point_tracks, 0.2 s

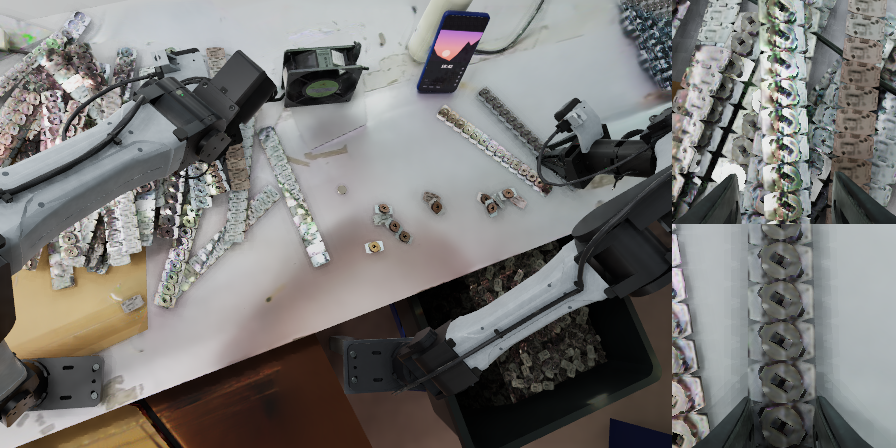R 392 -127 855, -48 -17 86, 71 -66 26, 30. L -208 -149 694, -32 -27 91, 92 -31 23, 46. Camera 756, 16 -20 -97
0: (613.4, 157.4, 0.752)
1: (540.8, 163.1, 0.849)
2: (556.6, 146.4, 0.862)
10: (201.3, 131.6, 0.585)
11: (218.3, 118.3, 0.701)
12: (174.2, 129.9, 0.686)

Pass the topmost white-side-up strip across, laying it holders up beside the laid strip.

0: (613.4, 158.0, 0.752)
1: (537.7, 166.4, 0.846)
2: (559.8, 143.3, 0.864)
10: (204.6, 130.2, 0.592)
11: (217.9, 118.2, 0.709)
12: (174.2, 129.1, 0.691)
